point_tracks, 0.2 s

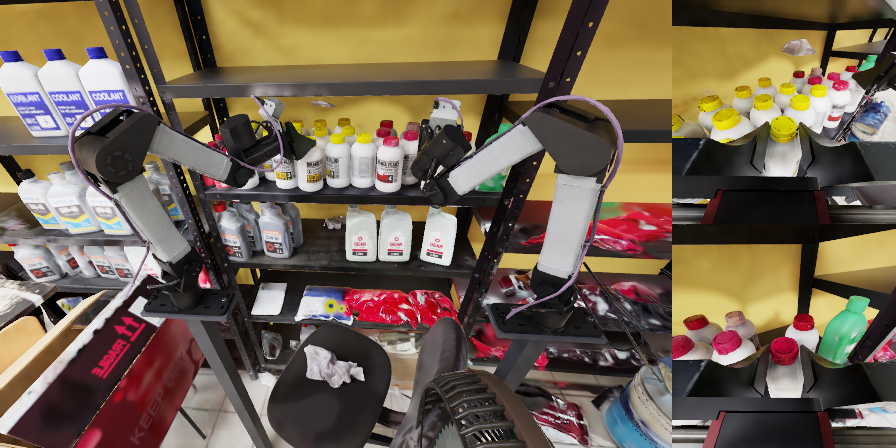R 292 -223 787, 49 -66 58, 87 30 -40, 48. L -83 -240 819, 73 -56 40, 67 44 -60, 47. Camera 443, -3 -81 -59
0: (430.1, 166.2, 0.717)
1: (430.9, 140.1, 0.800)
2: (456.1, 144.7, 0.773)
10: (272.1, 159.4, 0.771)
11: (313.9, 142.6, 0.799)
12: (299.7, 136.5, 0.839)

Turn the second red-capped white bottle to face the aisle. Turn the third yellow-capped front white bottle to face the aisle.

0: (430.1, 166.1, 0.713)
1: (425.4, 138.8, 0.799)
2: (457.3, 143.1, 0.767)
10: (271.2, 159.4, 0.766)
11: (315.1, 144.2, 0.790)
12: (298.7, 137.0, 0.839)
